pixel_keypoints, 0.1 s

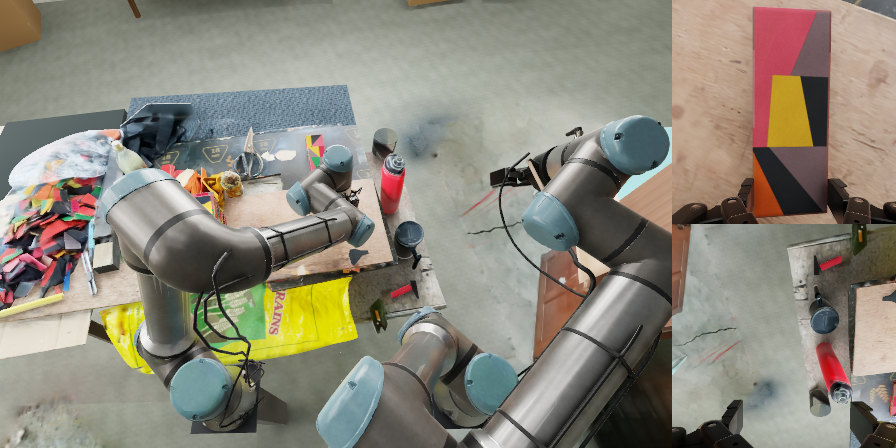R 383 -87 769, -1 5 100, -100 0 -1, 87. L 3 -6 1144, -1 51 86, 88 -40 24, 63. Camera 1046, 0 -50 -86

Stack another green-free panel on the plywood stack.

R711424500703440500652439500 L501465500511490499490504501
